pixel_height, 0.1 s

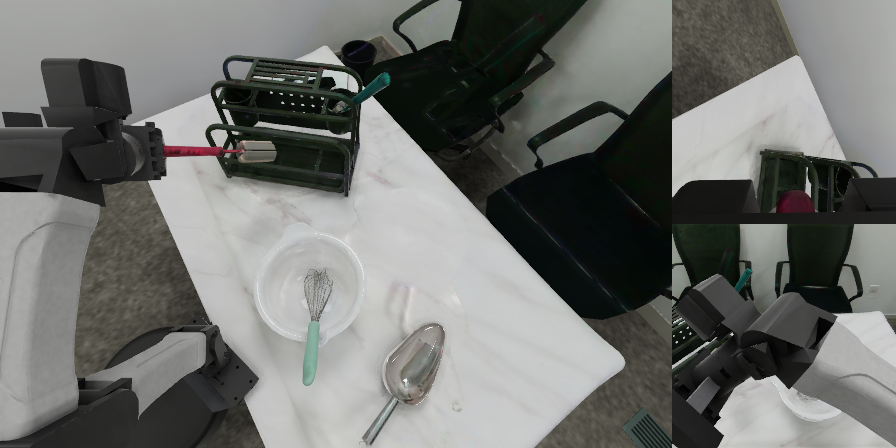R -287 409 334, -44 67 60, 2 -65 76, 17. Camera 724, 0 90 44, 100 0 0

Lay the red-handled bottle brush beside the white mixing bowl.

R168173284497492480483
